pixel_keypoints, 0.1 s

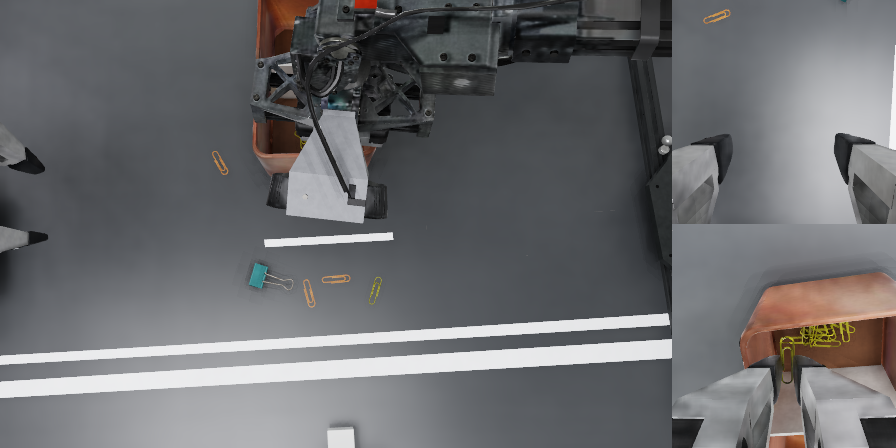R 8 -87 607, 1 21 98, -99 -10 3, 6. L -264 -20 544, 49 12 86, 14 97 -22, 56. Camera 714, 1 -21 -98

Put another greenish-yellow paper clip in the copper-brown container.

R492251594502330577483329576 L096427500200534499198401501
